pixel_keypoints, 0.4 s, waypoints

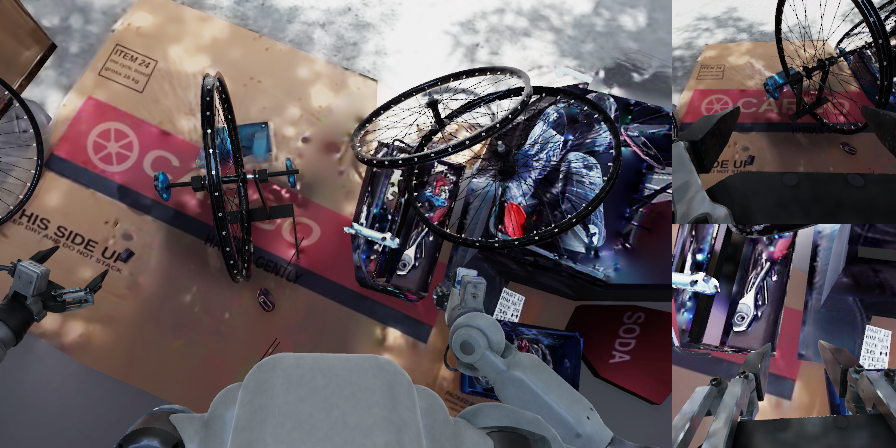R 263 145 1232, 5 -19 98, 99 11 -3, 46. L -453 61 959, 32 -54 78, 91 39 -10, 101. Camera 1461, 0 -31 -95

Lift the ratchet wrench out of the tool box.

R571583586559560579582571578
